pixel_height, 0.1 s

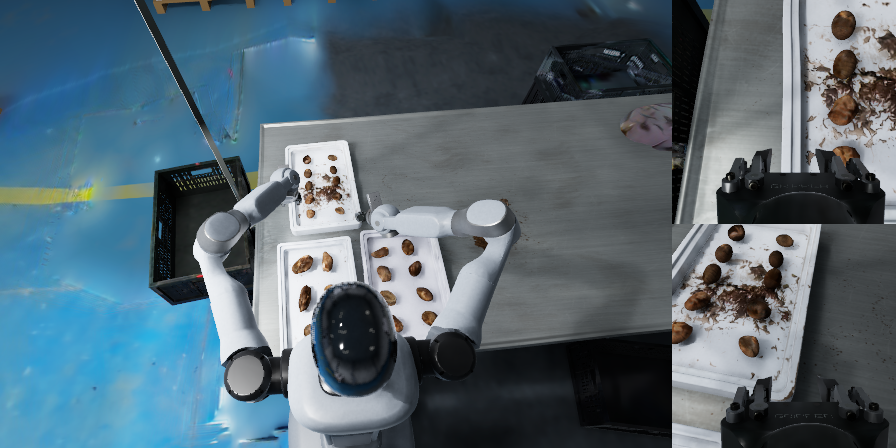R 83 1257 794, -18 79 59, 95 -1 31, 49. L -212 1268 846, -6 94 34, 99 2 14, 48. Camera 1374, -2 86 51, 100 2 0

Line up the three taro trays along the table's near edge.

R361208113501507500501 L291204106500500500501
